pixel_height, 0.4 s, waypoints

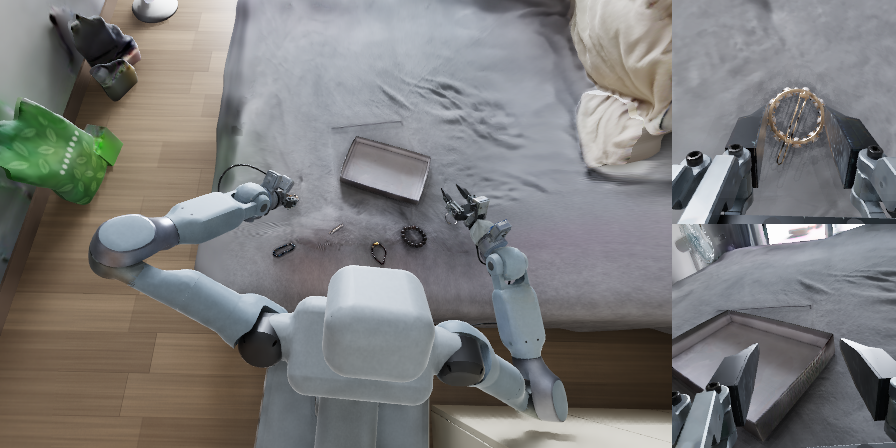R 381 984 492, -35 24 91, 94 11 33, 55. L -148 1120 517, 27 87 42, 86 -3 -50, 36. Camera 1149, 1 94 35, 100 -1 0

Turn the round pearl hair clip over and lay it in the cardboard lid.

R436192175501483516499 L326192125498499452496
